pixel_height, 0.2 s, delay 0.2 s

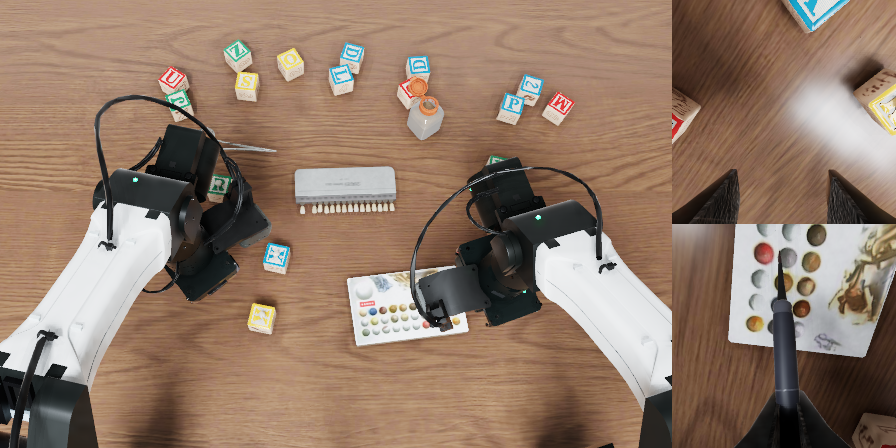R 199 845 226, -8 100 3, -34 -6 94, 8. L -143 820 249, 8 100 5, 61 -1 -79, 41. Camera 910, 2 93 35, 100 -2 0

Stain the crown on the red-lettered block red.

R478294065500500500492 L160223093502508496501
